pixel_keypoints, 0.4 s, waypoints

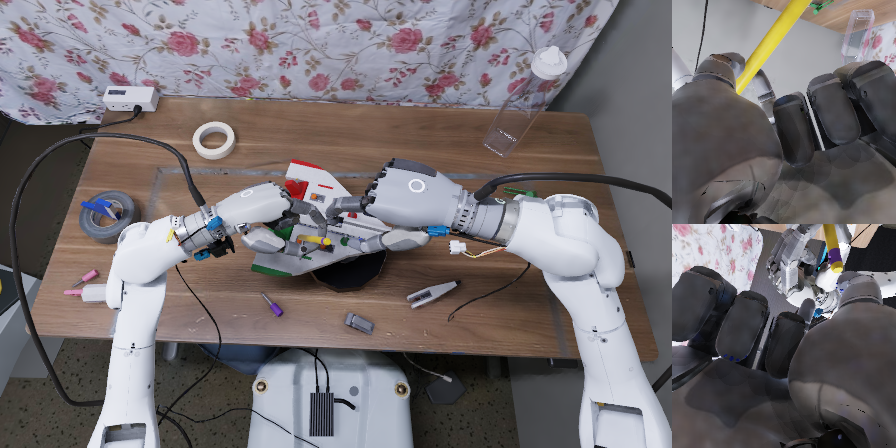R 14 10 582, -62 32 72, 62 76 19, 30, tips -39 -148 233, -36 -185 234, -13 -144 135, 8 -147 132, 28 -154 129. L -28 28 668, 73 47 49, 48 -87 11, 9, tips -55 155 222, -56 173 222, -25 147 126, -5 154 128, 13 161 121. Camera 947, 1 -43 -90

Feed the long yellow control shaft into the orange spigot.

R565471510494493509516534510t500500500i500500500r500500500 L425473501487516500480532501i500500500
